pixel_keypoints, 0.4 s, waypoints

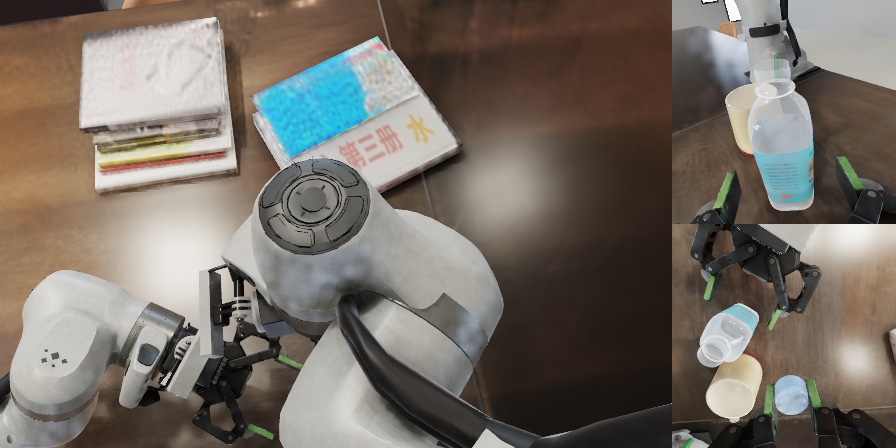R -15 123 647, 0 40 92, -21 -90 39, 31. L -63 236 729, 89 44 9, -38 85 -37, 88. Camera 848, 0 -40 -92

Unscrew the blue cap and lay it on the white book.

R497551561499611561496589542 L339687477405804477441686478
